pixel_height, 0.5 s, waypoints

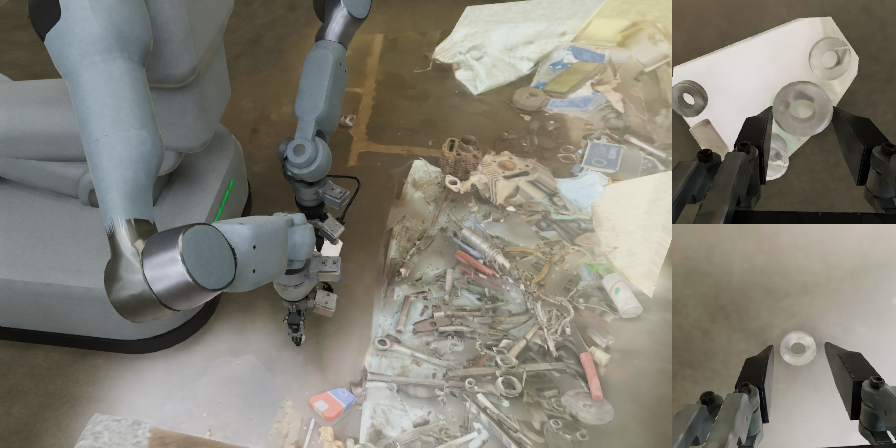R -89 984 668, 0 100 0, -8 0 -100, 37. L -65 983 895, 0 100 0, -54 0 -84, 40. Camera 1000, -1 70 71, 100 1 0

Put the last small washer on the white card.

R299336012500500500477 L314256016500501500515
